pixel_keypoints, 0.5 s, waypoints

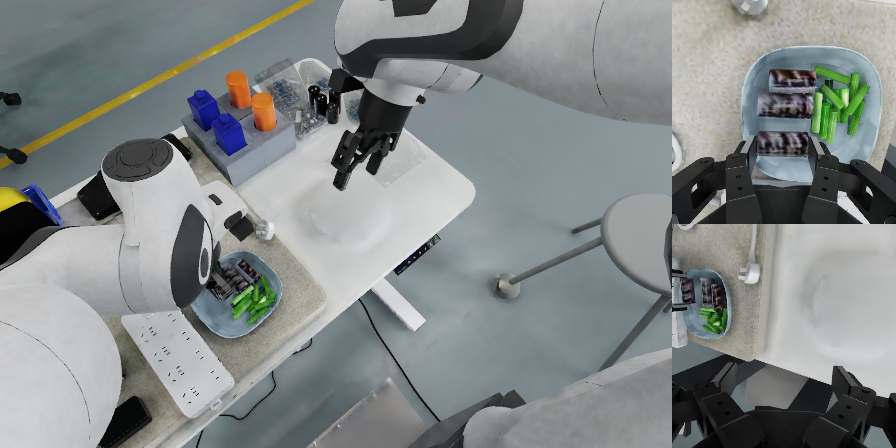R 34 -79 718, -29 73 62, 62 -35 70, 85. L -206 95 719, -2 50 87, 72 61 -33, 45. Camera 781, 1 -50 -86

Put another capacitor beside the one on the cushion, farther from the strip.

R546335500500445498539418502 L206670340259713372251694356
